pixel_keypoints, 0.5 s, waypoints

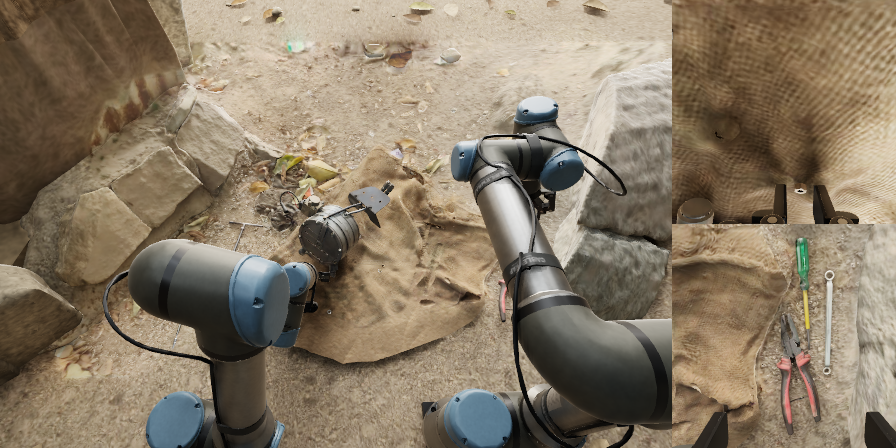R 453 -16 1000, 22 65 73, 92 12 -38, 87. L -80 156 1202, 5 12 99, -100 -4 5, 21. Camera 1110, -1 -55 -83

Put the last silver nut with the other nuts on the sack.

R685438500655487502705494499 L469578503466577503483578502
